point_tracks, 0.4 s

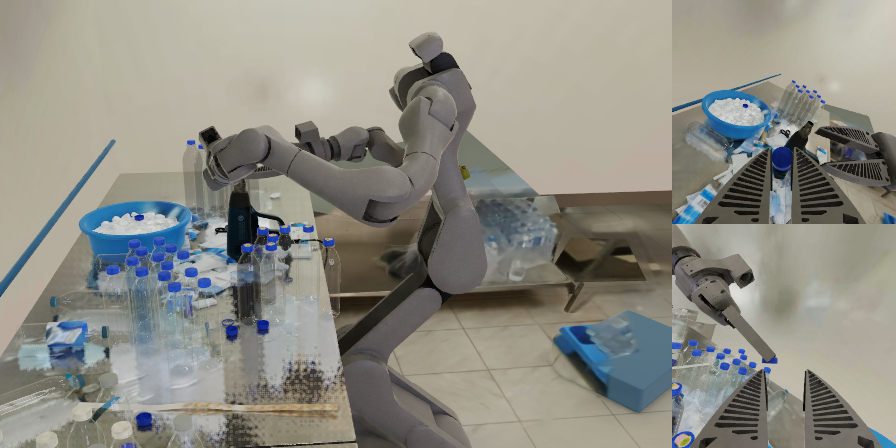R -235 -143 1876, -86 24 -45, -49 -61 62, 50. L -289 -116 1808, -24 6 97, 84 -48 24, 26. Base. Camera 845, 0 -94 -34
0: (286.1, 158.9, 1.930)
1: (250.0, 175.8, 1.854)
2: (238.8, 160.6, 1.898)
10: (223.7, 170.9, 1.691)
11: (227.5, 173.0, 1.813)
12: (211.2, 181.7, 1.802)
base: (0.000, 0.000, 0.000)

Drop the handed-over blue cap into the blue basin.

0: (286.2, 157.9, 1.929)
1: (250.2, 174.9, 1.853)
2: (238.8, 159.2, 1.898)
10: (219.8, 163.8, 1.712)
11: (222.5, 165.5, 1.832)
12: (210.1, 171.9, 1.825)
